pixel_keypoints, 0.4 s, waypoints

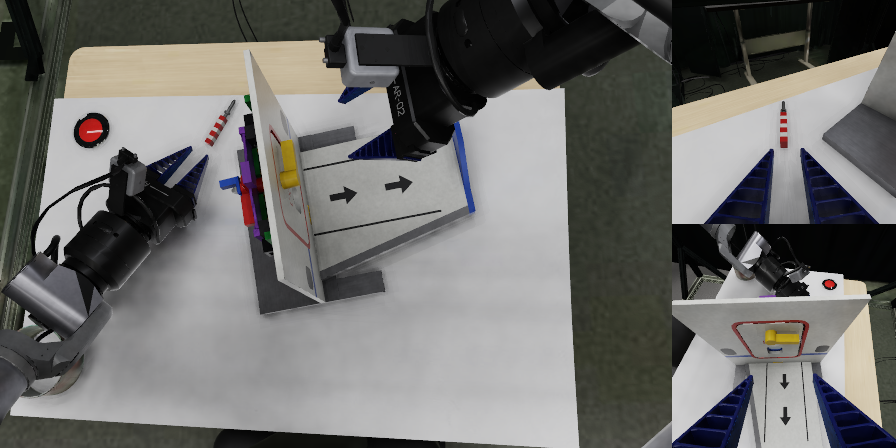R 15 -100 619, -66 28 70, -17 -96 23, 61. L -209 -102 903, 50 -74 44, 86 45 -22, 28. Camera 856, -13 -21 -97

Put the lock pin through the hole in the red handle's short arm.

R606273500522406501508303500 L326463526385388527364371525
